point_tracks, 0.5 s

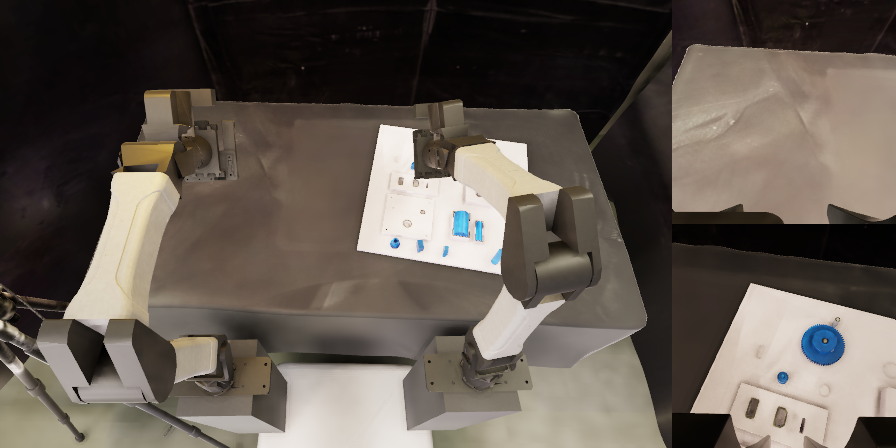R 203 -116 920, -4 -18 98, 100 -8 3, 28. L -232 -101 769, 0 -27 96, 100 -2 0, 73. Camera 821, -1 -51 -86
0: (440.9, 176.5, 0.802)
1: (414.8, 173.6, 0.919)
2: (435.8, 172.0, 0.921)
10: (192.1, 181.7, 0.653)
11: (238.1, 170.3, 0.768)
12: (189.1, 171.4, 0.769)

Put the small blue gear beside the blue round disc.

0: (433.8, 199.8, 0.761)
1: (407.2, 189.6, 0.876)
2: (430.0, 188.3, 0.878)
10: (192.1, 181.6, 0.653)
11: (238.2, 170.3, 0.769)
12: (189.2, 171.4, 0.769)
